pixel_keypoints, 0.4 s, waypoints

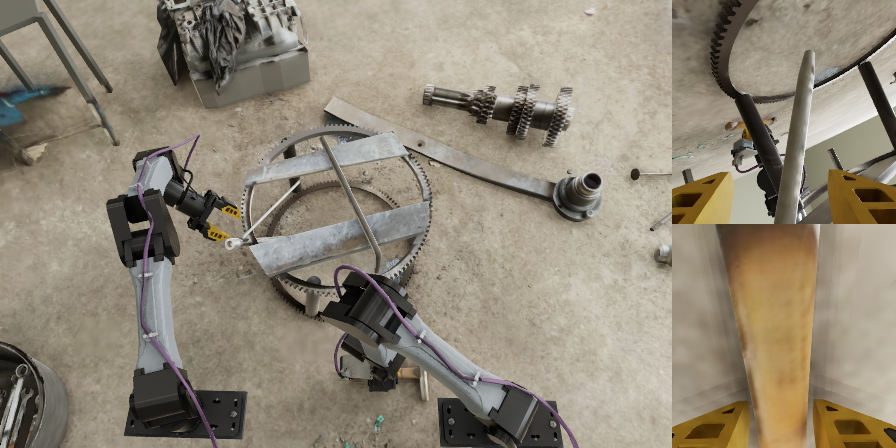R 107 365 1141, 0 43 90, 1 -90 43, 28. L -256 3 1135, 76 47 45, 55 -84 -5, 45. Camera 1205, -2 -43 -90

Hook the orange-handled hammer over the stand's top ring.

R547711503542728508542715498 L347468498399487500383524500
